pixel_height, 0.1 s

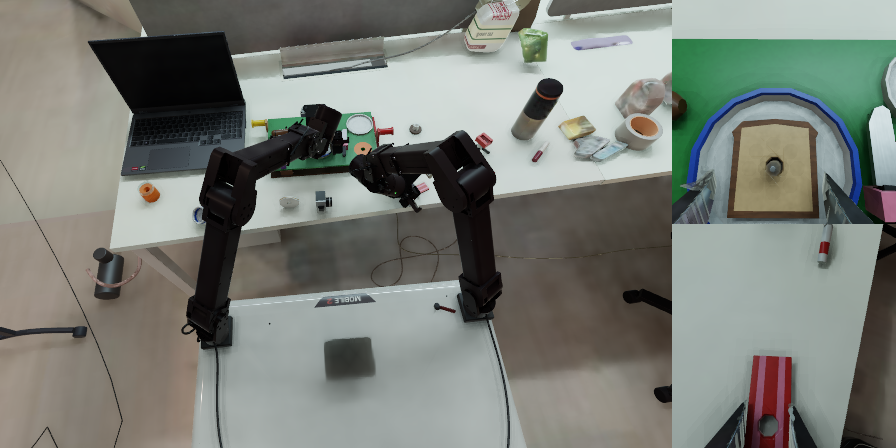R 205 875 559, 65 69 32, 46 -1 -89, 26. L -69 831 695, -6 75 66, 100 1 8, 68. Camera 886, -1 89 46, 100 2 0

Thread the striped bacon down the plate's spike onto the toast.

R413191009500501502474 L317139068504499498501
